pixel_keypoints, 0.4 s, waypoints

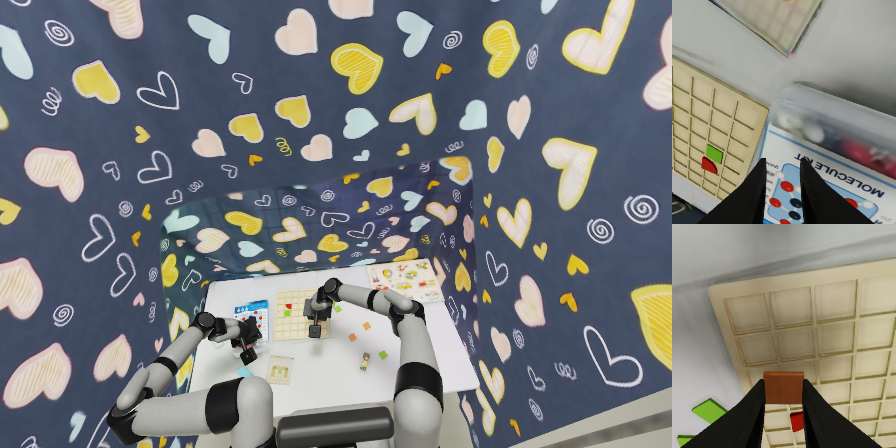R -67 362 1186, -2 64 77, -100 -7 4, 23. L -283 407 1105, 35 50 80, -85 53 4, 21. Camera 1164, -1 -68 -74

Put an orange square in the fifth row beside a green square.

R461619505467638507459639504 L402657500416674500428663500
